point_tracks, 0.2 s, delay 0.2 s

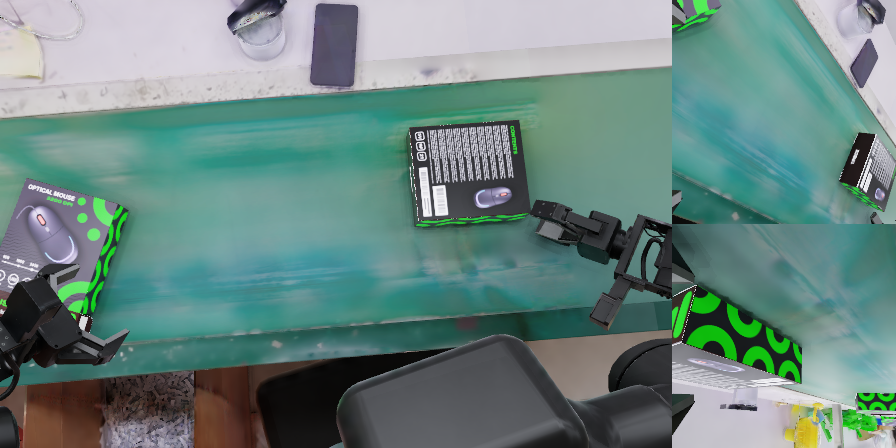R 322 -10 1040, -82 -33 46, -36 -33 -87, 79. L -316 103 904, 54 -31 78, 64 76 -14, 107. Camera 1080, 0 -18 -98
0: (614.2, 243.2, 0.984)
1: (540.2, 227.5, 1.083)
2: (534.5, 206.5, 0.997)
10: (30.2, 336.5, 0.811)
11: (135.7, 333.7, 0.896)
12: (82.1, 263.2, 0.913)

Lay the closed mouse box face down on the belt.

0: (661.2, 250.4, 0.919)
1: (578.1, 233.6, 1.019)
2: (574.9, 211.5, 0.933)
10: (30.3, 336.4, 0.811)
11: (135.7, 333.6, 0.896)
12: (82.2, 263.2, 0.913)
